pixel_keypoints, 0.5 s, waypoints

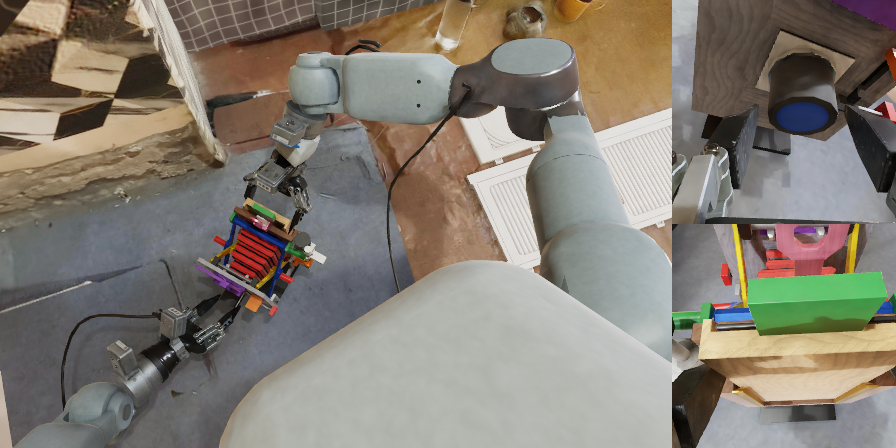R -134 -6 1011, -35 78 52, -87 -47 12, 95. L -220 161 1037, 59 -52 62, 80 31 -51, 55. Camera 1202, 0 -29 -96

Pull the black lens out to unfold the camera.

R450419500456513501411476500 L328699472391650472363625476
